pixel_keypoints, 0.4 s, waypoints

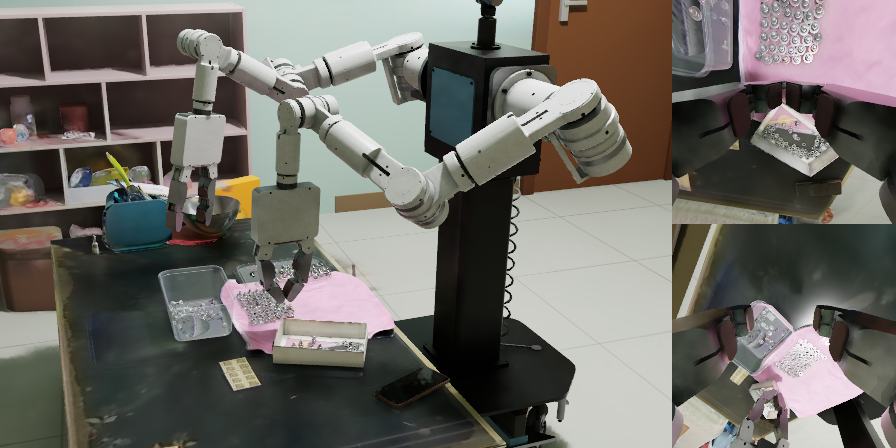R -377 -2 2023, -15 96 23, 51 -12 85, 101. L -126 179 1874, -6 94 35, 89 -10 44, 15. Camera 887, 0 -94 -34

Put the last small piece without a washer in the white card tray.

R359431500 L496575456500646456490649457
